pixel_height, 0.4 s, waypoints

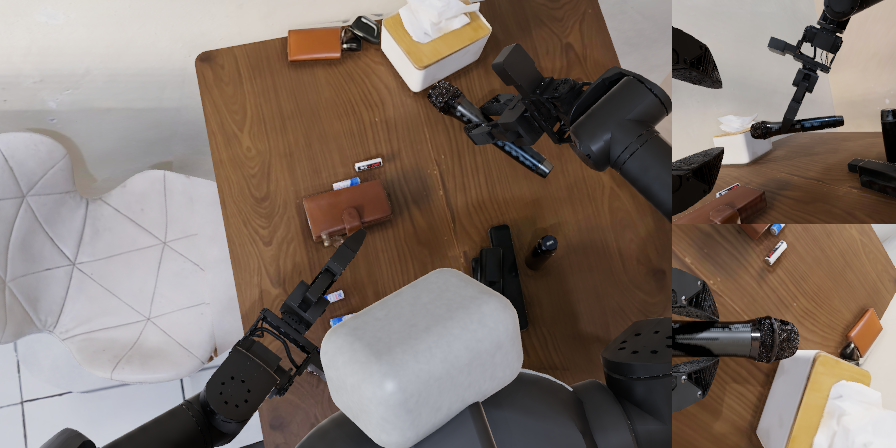R 241 1317 621, -45 82 34, 61 0 80, 36. L 34 1248 386, 59 9 80, -17 98 2, 60. Camera 1408, 0 95 31, 100 0 0

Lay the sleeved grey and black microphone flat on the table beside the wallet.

R493121063500488500464 L357240159500500500501
